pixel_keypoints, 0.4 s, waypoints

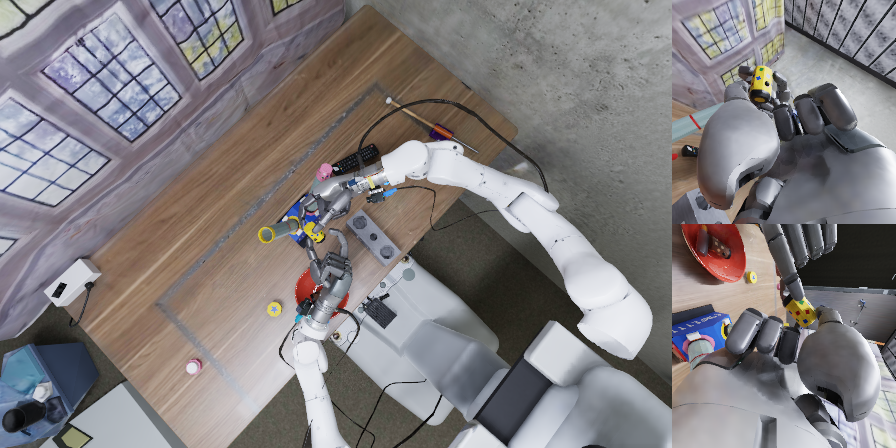R -59 10 818, -40 91 -10, 63 20 -75, 28, tips -47 -143 236, -46 -183 236, -17 -140 135, 2 -140 134, 18 -144 125. L -39 34 837, -48 -81 -34, 85 -34 -39, 51, tips -66 134 230, -64 196 229, -28 144 137, -6 147 132, 11 152 128. Camera 1123, 0 -17 -98

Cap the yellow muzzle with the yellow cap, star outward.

R495435496472503485477505511r500500500 L512591512503528511474546520t498496500i498505500l500500500
